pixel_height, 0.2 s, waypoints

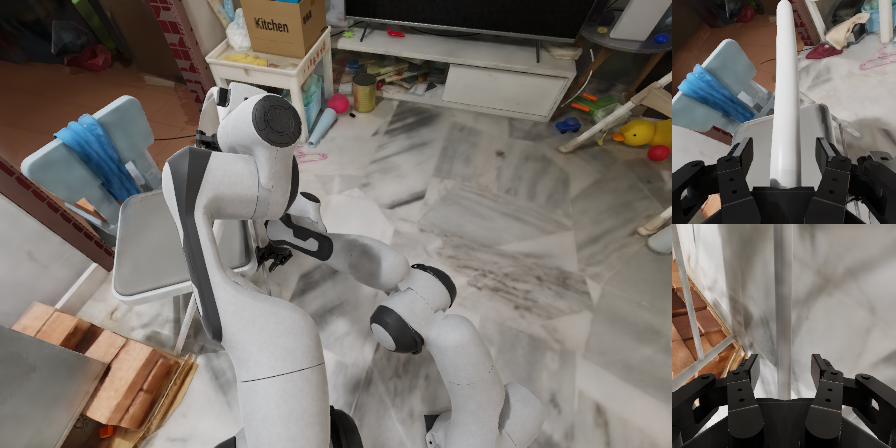R -299 995 534, -56 76 -32, 73 64 23, 47. L -266 459 542, -54 61 57, 83 49 26, 55. Camera 1193, -4 81 58, 100 5 0

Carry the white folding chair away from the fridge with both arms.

R265267198500500500496 L224148733500500500496
